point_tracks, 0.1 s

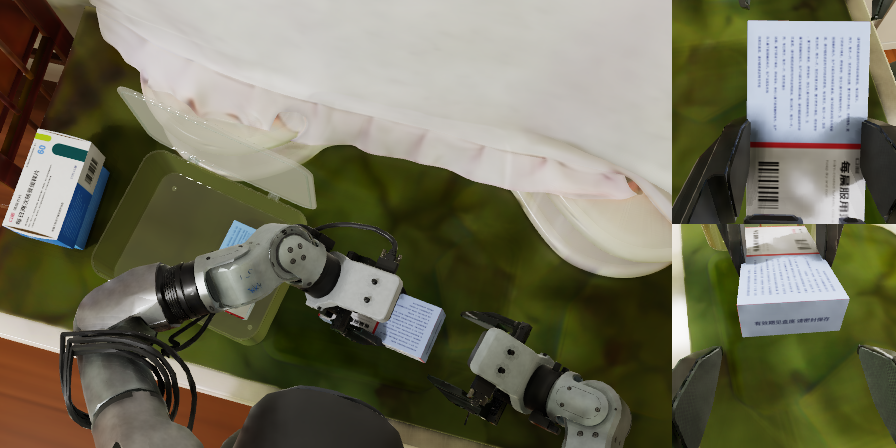R 132 140 866, -71 -26 65, 50 -84 21, 74. L 61 108 889, 69 47 55, -42 88 -22, 55. Camera 974, 0 -23 -97
0: (549.3, 392.3, 0.788)
1: (434.0, 385.9, 0.856)
2: (473.7, 312.4, 0.876)
10: (315.6, 271.8, 0.823)
11: (375.3, 347.2, 0.881)
12: (401.8, 288.4, 0.897)

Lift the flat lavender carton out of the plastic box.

0: (547.9, 391.0, 0.789)
1: (433.4, 385.6, 0.858)
2: (472.1, 312.5, 0.878)
10: (328.1, 271.8, 0.841)
11: (376.6, 346.1, 0.905)
12: (404.6, 295.6, 0.920)
